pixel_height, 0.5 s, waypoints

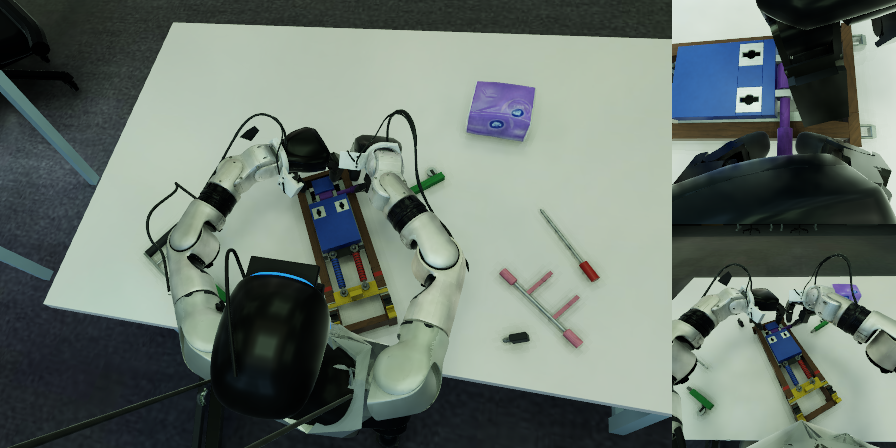R -72 832 511, -50 83 -26, -27 14 95, 20, tips -28 72 128, -28 100 122, -56 44 53. L -149 827 515, 6 99 -16, 97 -2 25, 49, tips 27 54 123, 31 114 125, 53 40 49. Camera 902, -12 88 45, 99 14 0

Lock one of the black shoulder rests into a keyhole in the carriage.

R370158170546452486516t499496501i499503501m500500500 L329205096490499500546t506480498i504520499
